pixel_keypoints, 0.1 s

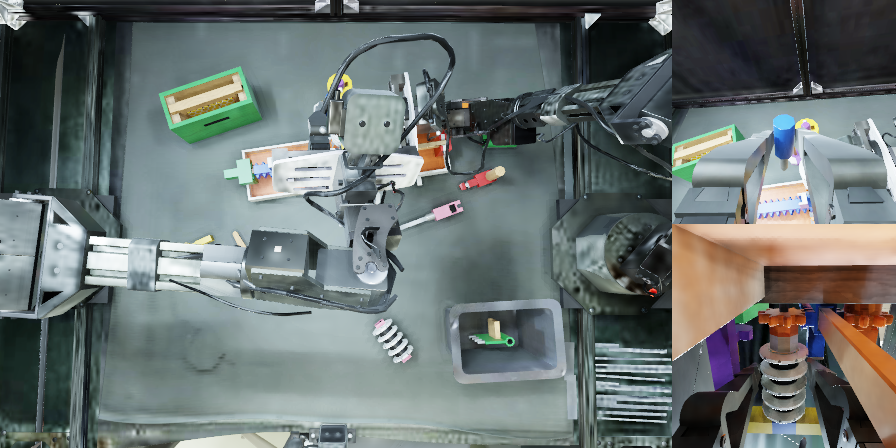R 13 -144 637, -99 11 -3, 11 99 -8, 40. L -4 -132 470, -14 -84 52, 98 -5 18, 16. Camera 717, 0 -7 -100

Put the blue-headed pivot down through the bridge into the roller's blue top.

R584353501508356501509374506 L522448526513310483496313495
